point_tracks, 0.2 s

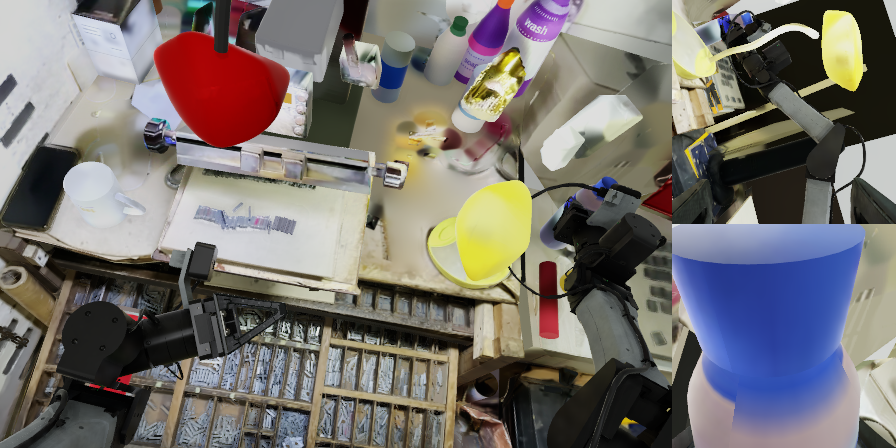R 473 -32 850, 27 -61 75, 94 34 -6, 50. L -77 106 541, 95 -21 23, 18 -22 -96, 68. Camera 732, 13 -48 -87
0: (593.6, 248.1, 0.760)
1: (565.7, 201.1, 0.852)
2: (601.3, 213.5, 0.848)
10: (170.7, 337.6, 0.514)
11: (274.6, 310.4, 0.498)
12: (271.4, 312.4, 0.583)

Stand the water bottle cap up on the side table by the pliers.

0: (593.2, 245.8, 0.776)
1: (582.2, 202.5, 0.863)
2: (596.6, 208.6, 0.860)
10: (167.5, 340.2, 0.515)
11: (269.2, 304.5, 0.503)
12: (267.1, 311.5, 0.586)
